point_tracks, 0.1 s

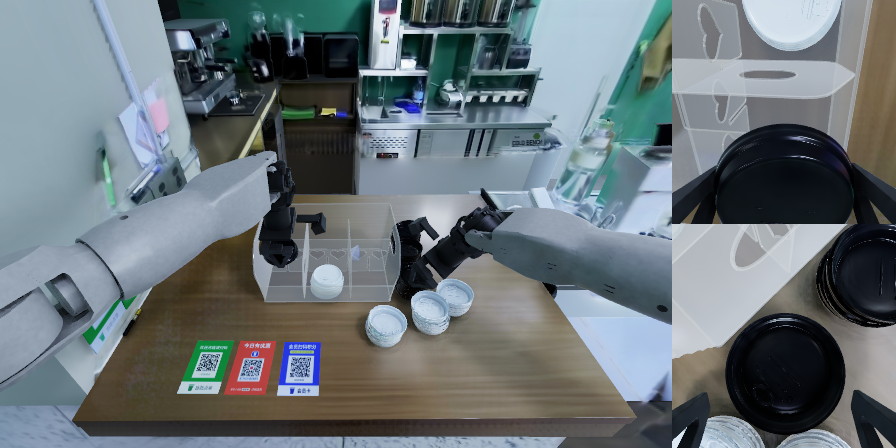R 210 116 794, -37 52 77, 70 -39 60, 89. L -127 62 777, 0 74 67, -1 67 -74, 80. Base. Camera 635, 0 -81 -58
0: (456.0, 249.2, 0.702)
1: (410.8, 283.8, 0.761)
2: (435.4, 262.0, 0.827)
10: (275.9, 211.5, 0.696)
11: (279.2, 267.0, 0.740)
12: (284.5, 235.7, 0.814)
base: (0.000, 0.000, 0.000)

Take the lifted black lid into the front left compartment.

0: (455.6, 248.6, 0.704)
1: (410.2, 283.0, 0.763)
2: (435.1, 261.1, 0.829)
10: (274.8, 211.7, 0.700)
11: (278.5, 265.7, 0.748)
12: (283.2, 235.9, 0.817)
